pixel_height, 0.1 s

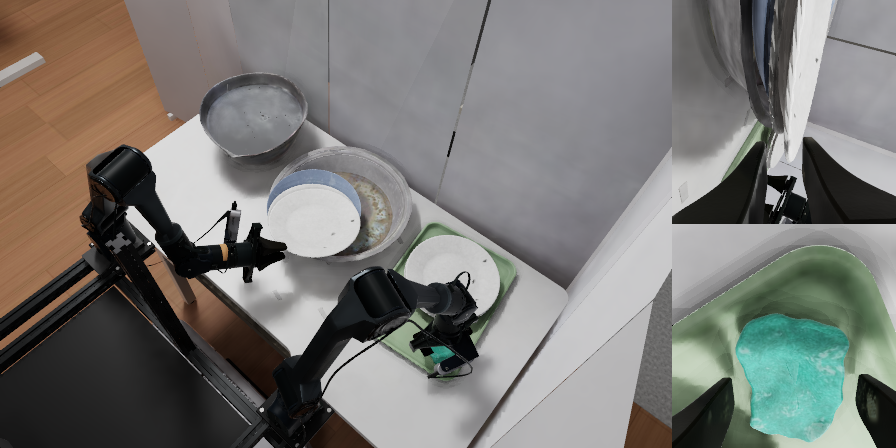R 235 1170 447, 0 100 -1, -90 0 -43, 75. L -133 1085 646, 88 35 32, 23 -90 36, 21. Camera 1198, 0 83 55, 100 0 0

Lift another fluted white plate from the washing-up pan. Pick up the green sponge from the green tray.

R439346019500501500501 L283249113500500499499
